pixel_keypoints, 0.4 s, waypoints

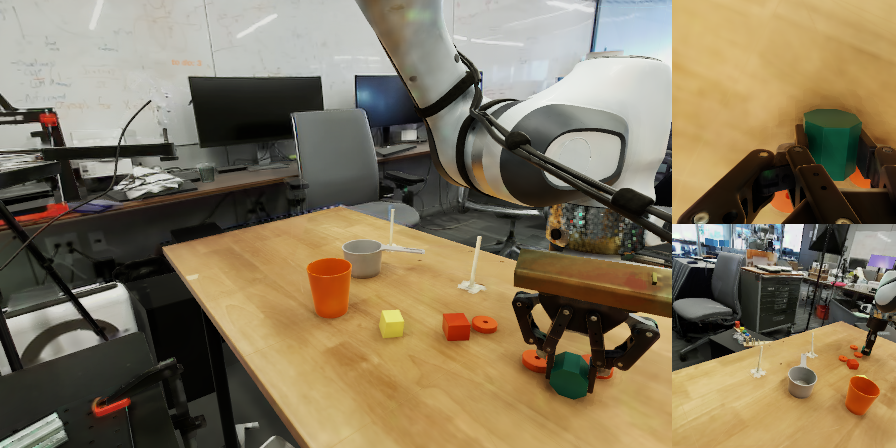R 280 180 438, 5 95 29, -82 -13 55, 38. Camera 337, -5 -95 -30

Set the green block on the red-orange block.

R712527506710670529692662485
